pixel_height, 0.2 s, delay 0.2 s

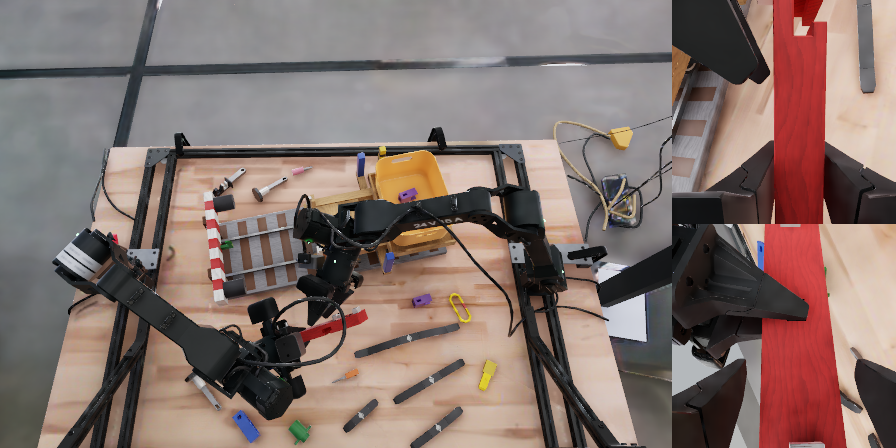R -43 870 210, -35 55 -75, 40 82 41, 57. L -81 900 178, 57 69 45, 34 30 -89, 20. Camera 1017, -1 90 43, 100 1 0

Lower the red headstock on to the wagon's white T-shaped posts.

R323310155500500500501 L302337117500500500480
